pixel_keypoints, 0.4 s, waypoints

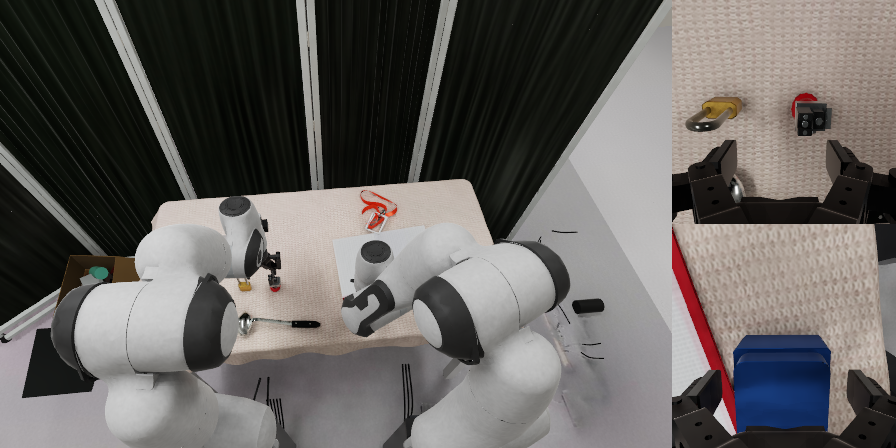R 92 246 1186, 0 56 83, -9 82 -56, 85. L -217 142 1158, 2 56 83, 99 -11 6, 62. Camera 1156, 0 -56 -83

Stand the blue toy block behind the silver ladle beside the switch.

R532598505531609495530639514 L391564443415593448388597448
